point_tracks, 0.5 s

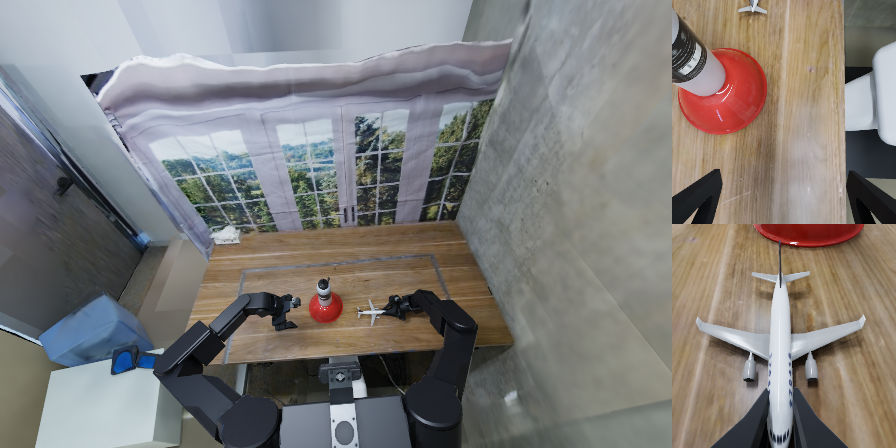R 224 414 1257, -83 37 41, 1 -73 69, 14. L -165 369 1068, 58 49 65, 10 75 -66, 79. Camera 1227, -3 -68 -74
0: (407.7, 305.6, 1.208)
1: (384.1, 315.5, 1.246)
2: (383.2, 308.6, 1.269)
10: (272.7, 307.6, 0.990)
11: (294.7, 329.0, 1.035)
12: (294.8, 304.7, 1.100)

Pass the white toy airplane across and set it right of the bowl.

0: (408.4, 303.9, 1.212)
1: (385.0, 315.5, 1.244)
2: (383.8, 304.6, 1.281)
10: (272.7, 307.7, 0.990)
11: (294.8, 329.0, 1.035)
12: (294.9, 304.6, 1.101)
